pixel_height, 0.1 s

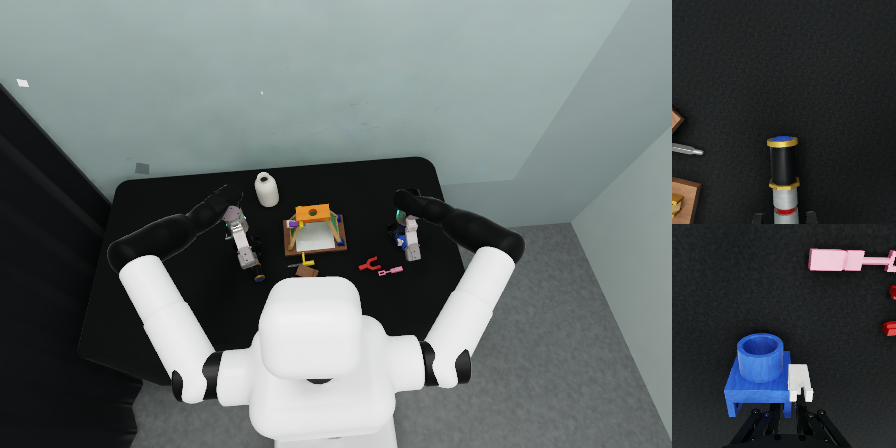R 214 1196 655, -4 99 16, -97 -1 -23, 15. L -288 1175 561, 9 98 -16, -93 2 -38, 42. Camera 1238, 0 87 50, 100 0 0

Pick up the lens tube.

R397233042500500500499 L253260036499501500500
